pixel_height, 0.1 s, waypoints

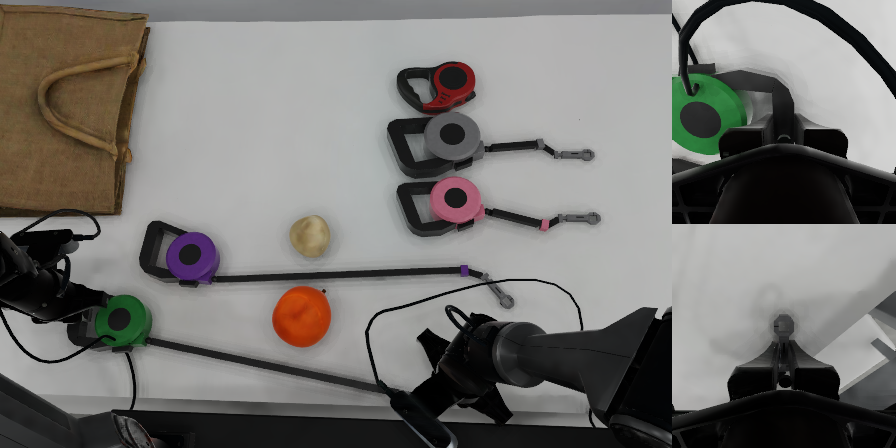R 100 851 112, 1 100 -2, 66 -2 -75, 8. L -445 842 221, 0 100 0, -100 0 0, 19. Camera 864, -7 92 38, 100 7 0

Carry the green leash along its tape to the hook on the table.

R456385014500500499492 L079316022500498500481
